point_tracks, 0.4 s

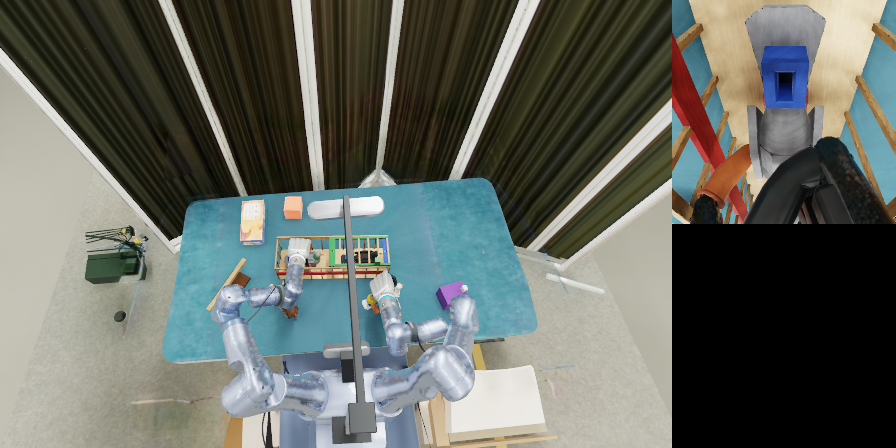R 187 254 1305, 4 60 80, -40 -73 56, 50, tips -41 87 122, -59 129 142, -43 77 79, -57 76 66, -73 78 57. L -109 135 1420, 43 46 78, 0 -86 51, 49, tips 16 88 127, 34 135 143, 30 84 80, 44 81 69, 59 84 56. Camera 1354, -2 -51 -86
0: (389.9, 278.2, 1.209)
1: (392.1, 302.1, 1.286)
2: (382.9, 285.9, 1.325)
3: (-0.041, 0.087, 0.122)
4: (-0.059, 0.129, 0.142)
5: (-0.043, 0.077, 0.079)
6: (-0.057, 0.076, 0.066)
7: (-0.073, 0.078, 0.057)
10: (292.7, 245.4, 1.327)
11: (308.9, 250.2, 1.438)
12: (308.2, 266.1, 1.402)
13: (0.016, 0.088, 0.127)
14: (0.034, 0.135, 0.143)
15: (0.030, 0.084, 0.080)
16: (0.044, 0.081, 0.069)
17: (0.059, 0.084, 0.056)

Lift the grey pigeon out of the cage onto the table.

0: (378.9, 278.2, 1.213)
1: (380.2, 295.5, 1.304)
2: (375.8, 291.5, 1.315)
10: (292.9, 245.4, 1.327)
11: (308.7, 255.7, 1.425)
12: (308.5, 260.3, 1.415)
